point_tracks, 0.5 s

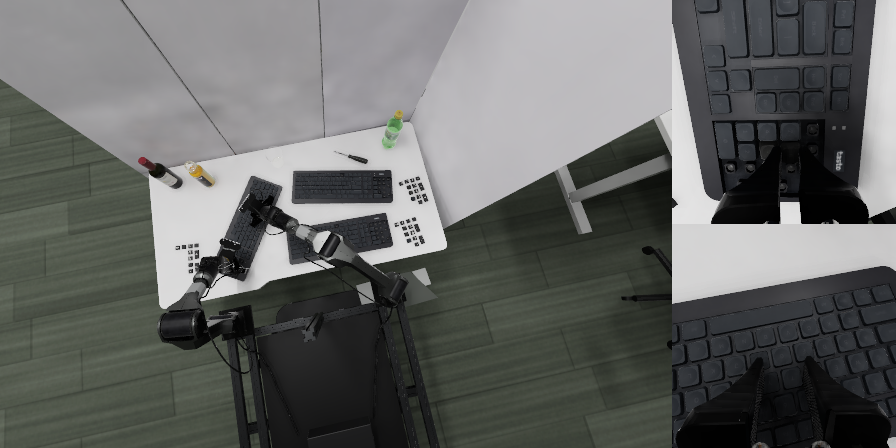R -333 -63 1246, -52 -15 84, 51 -84 17, 30. L -411 161 1190, -3 14 99, 95 32 -1, 13. Camera 1230, 0 -21 -98
0: (265.8, 212.3, 1.145)
1: (253.3, 213.9, 1.242)
2: (260.0, 203.9, 1.250)
10: (223.4, 263.8, 1.071)
11: (237.5, 265.5, 1.189)
12: (229.7, 262.8, 1.190)

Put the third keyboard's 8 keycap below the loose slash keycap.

0: (266.3, 213.9, 1.155)
1: (254.3, 216.1, 1.253)
2: (260.9, 205.9, 1.261)
10: (222.3, 264.4, 1.061)
11: (235.9, 265.3, 1.180)
12: (229.2, 263.0, 1.180)
